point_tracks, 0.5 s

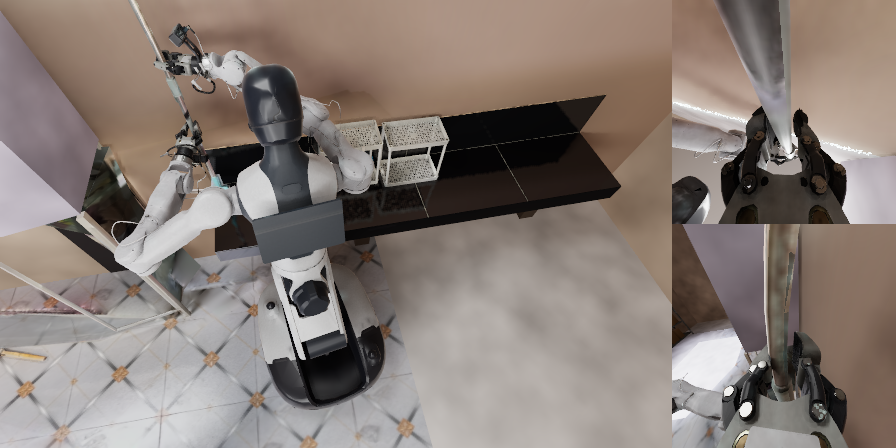R -579 -525 1177, -99 -4 -9, -2 -79 61, 21. L -557 -388 1407, 12 -95 28, -99 -13 0, 21. Camera 1480, -1 -54 -84
0: (195.9, 65.3, 1.188)
1: (156.1, 65.7, 1.165)
2: (159.6, 59.0, 1.190)
10: (185.2, 151.9, 1.374)
11: (187.4, 123.5, 1.407)
12: (197.8, 124.9, 1.407)

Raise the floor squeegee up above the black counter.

0: (195.8, 65.1, 1.187)
1: (156.8, 63.8, 1.170)
2: (158.5, 60.5, 1.182)
10: (185.2, 151.8, 1.375)
11: (182.4, 122.7, 1.408)
12: (202.8, 125.5, 1.408)
